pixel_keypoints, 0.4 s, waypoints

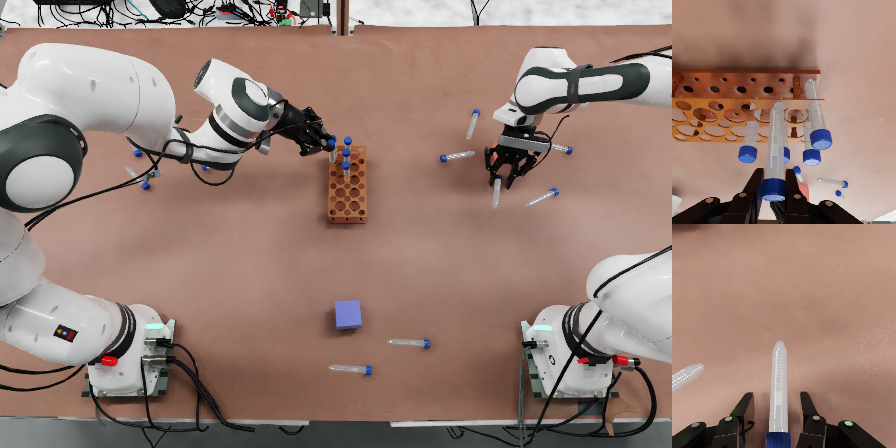R 459 -115 1127, -12 84 52, -98 -20 9, 42. L -18 -206 1031, 70 25 67, 1 -94 34, 21. Camera 1045, -1 -35 -94

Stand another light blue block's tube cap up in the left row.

R676381502672444502652439502 L459359526494382520494392527
